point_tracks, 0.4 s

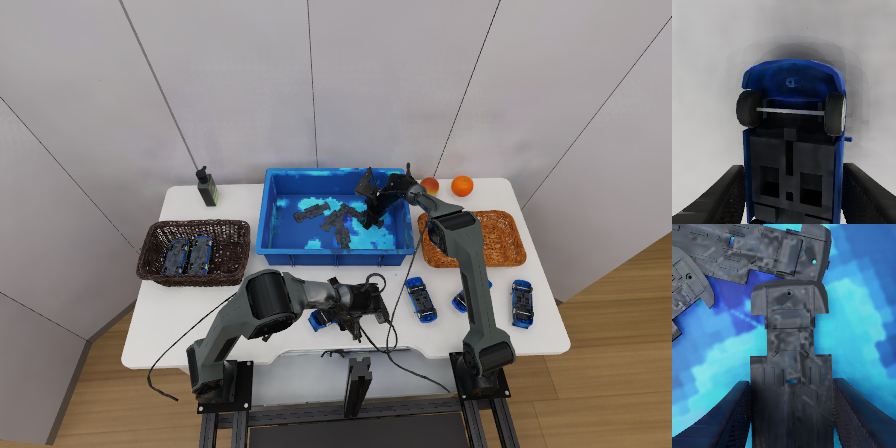R 100 -25 1215, -35 38 86, 43 -75 51, 44. L 0 237 1009, -31 33 89, 41 89 -19, 50. Camera 1018, 0 -55 -84
0: (383.5, 200.4, 1.112)
1: (362.8, 223.8, 1.198)
2: (370.4, 209.3, 1.231)
10: (351.5, 305.3, 0.902)
11: (341.3, 323.6, 1.002)
12: (330.7, 299.3, 1.015)

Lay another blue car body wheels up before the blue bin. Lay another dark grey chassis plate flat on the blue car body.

0: (385.6, 200.2, 1.102)
1: (365.1, 222.9, 1.190)
2: (371.7, 210.2, 1.218)
10: (354.7, 306.6, 0.910)
11: (345.2, 322.7, 1.013)
12: (335.6, 301.5, 1.025)
